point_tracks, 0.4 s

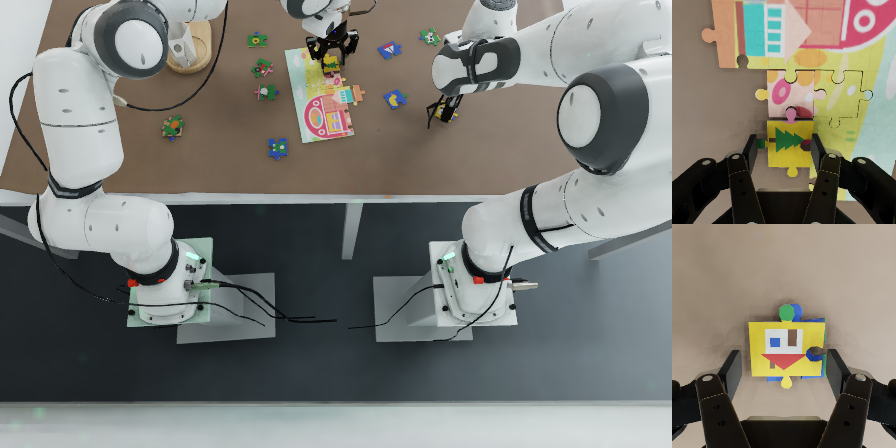R 311 -314 1068, -1 34 94, 43 -85 31, 67. L -10 -461 1109, 0 34 94, -98 19 -7, 57. Camera 913, 1 -33 -94
0: (462.6, 79.8, 0.955)
1: (443.6, 122.1, 1.054)
2: (454.3, 98.1, 1.081)
10: (332.3, 28.5, 0.996)
11: (319.3, 64.9, 1.106)
12: (345.8, 60.7, 1.111)

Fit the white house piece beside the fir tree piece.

0: (462.4, 80.0, 0.957)
1: (443.2, 122.0, 1.056)
2: (454.1, 98.0, 1.083)
10: (331.7, 29.9, 1.000)
11: (320.3, 65.5, 1.110)
12: (343.2, 61.9, 1.115)
